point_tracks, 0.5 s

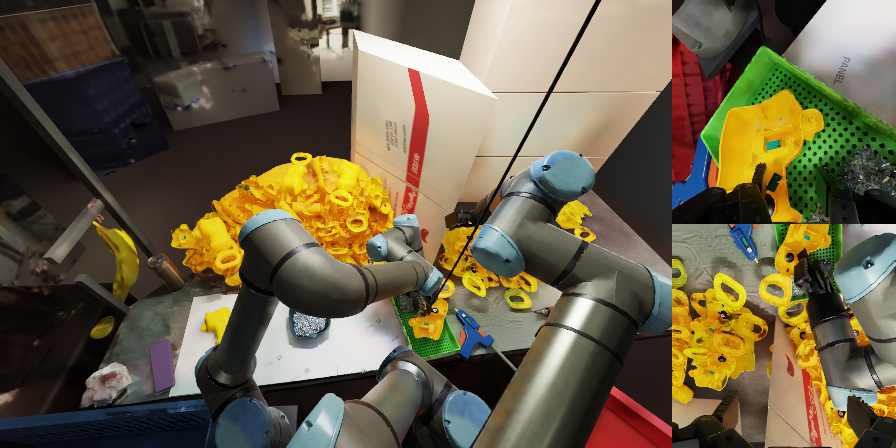R 332 5 698, 2 24 97, -100 4 1, 88. L 292 284 937, 24 95 21, -68 1 73, 43. Camera 943, -2 -69 -73
0: (493.7, 212.6, 0.581)
1: (489.6, 225.2, 0.697)
2: (446.6, 226.8, 0.698)
10: (416.4, 275.8, 0.912)
11: (414.4, 306.4, 0.960)
12: (431.5, 310.3, 0.914)

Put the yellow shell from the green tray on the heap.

10: (416.8, 277.8, 0.913)
11: (420.4, 309.5, 0.946)
12: (425.9, 310.8, 0.931)
